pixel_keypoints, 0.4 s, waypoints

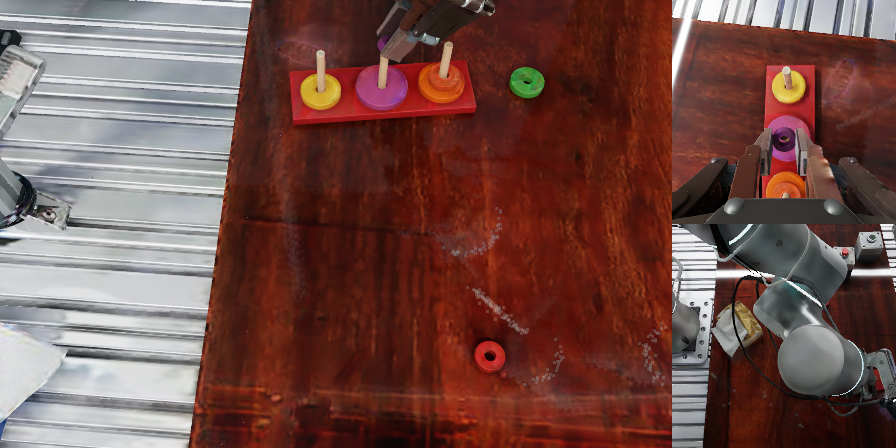R 54 -169 618, -47 51 72, -11 -85 52, 19. Camera 557, 1 -45 -89

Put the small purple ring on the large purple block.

R637104505558237513555214497
